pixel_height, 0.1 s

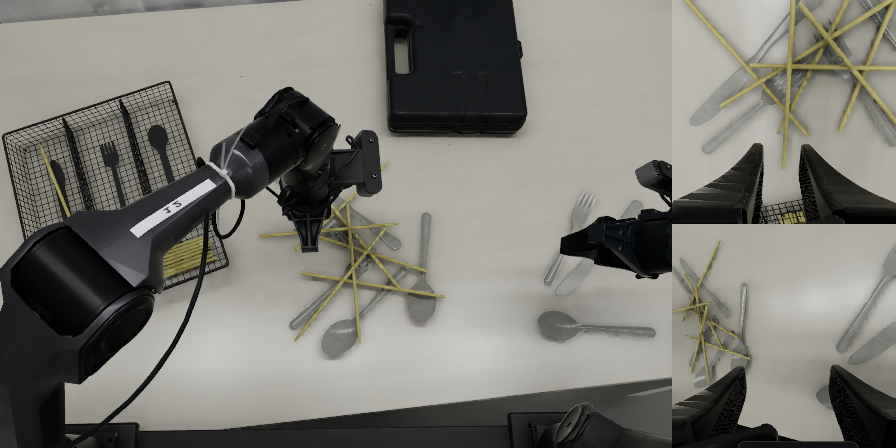R 325 704 245, -50 84 23, 85 52 -3, 59. L -21 743 318, 3 100 5, 5 5 -100, 25. Camera 849, 2 93 37, 100 -2 0

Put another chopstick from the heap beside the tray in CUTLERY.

R589250145500500500501 L316209105499501499501
